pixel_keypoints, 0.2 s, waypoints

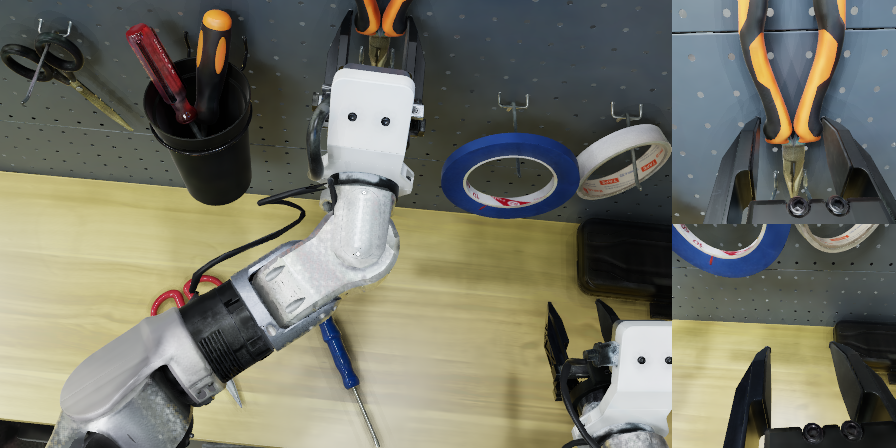R 215 83 654, -5 -71 70, 100 -4 3, 40. L 34 -147 546, 10 -96 27, 99 11 0, 41. Camera 826, 0 -37 -93

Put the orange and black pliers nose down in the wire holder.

R779819500707639500767634500 L526462559567252556513245555
